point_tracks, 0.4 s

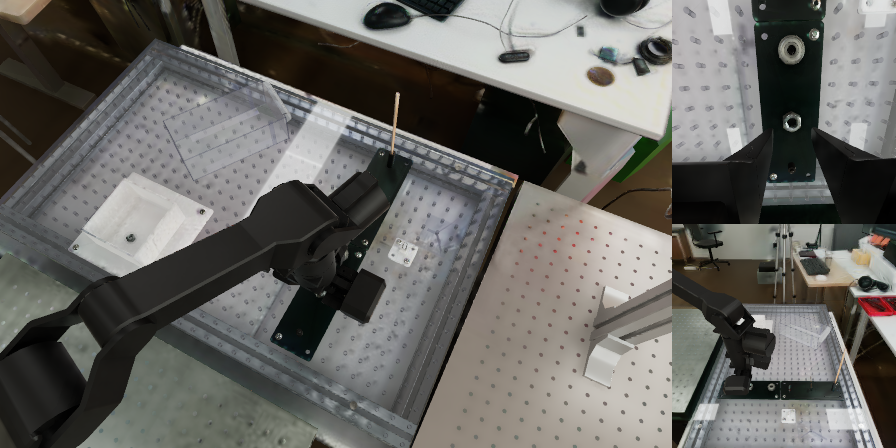R -27 92 668, 3 39 92, 88 43 -20, 35. Camera 685, 0 -45 -89
0: (311.7, 260.6, 0.558)
1: (301.9, 277.6, 0.674)
2: (334.2, 294.4, 0.663)

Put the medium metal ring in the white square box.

0: (312.9, 261.4, 0.562)
1: (303.4, 278.4, 0.678)
2: (335.4, 294.8, 0.667)
